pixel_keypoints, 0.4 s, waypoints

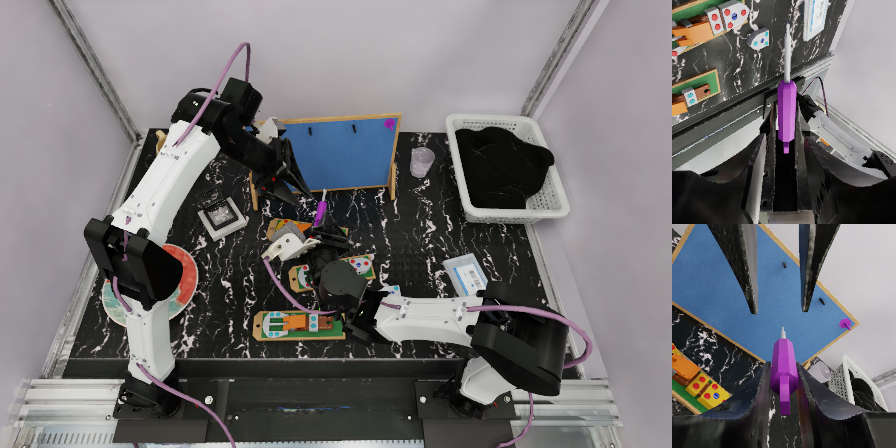R -27 -11 772, -27 -85 45, 72 -49 -49, 16. L -69 -57 761, 69 39 62, 72 -50 -48, 29. Camera 889, 2 -54 -84

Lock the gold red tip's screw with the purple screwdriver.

R503573501482496497491488505 L415413503474445500456468503
